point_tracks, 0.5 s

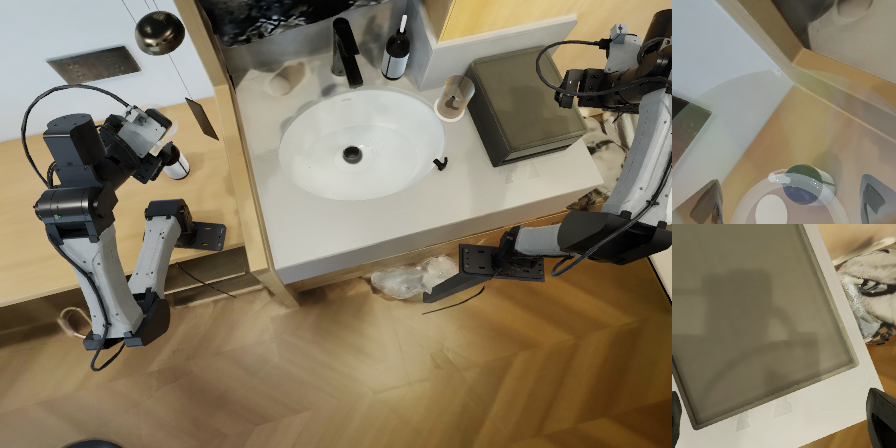R 491 -252 776, 3 -19 98, 100 9 -1, 98. L -352 -170 747, 12 -61 78, 76 57 32, 68. Camera 980, 2 -30 -95
0: (626.7, 87.3, 0.659)
1: (554.5, 93.9, 0.777)
2: (614.6, 99.1, 0.776)
10: (115.0, 165.5, 0.653)
11: (171.4, 149.2, 0.761)
12: (129.2, 119.3, 0.733)

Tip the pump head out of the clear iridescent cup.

0: (626.8, 87.3, 0.658)
1: (554.6, 93.7, 0.777)
2: (614.7, 99.0, 0.775)
10: (89.8, 121.2, 0.752)
11: (137.3, 100.1, 0.842)
12: (117.1, 83.5, 0.824)
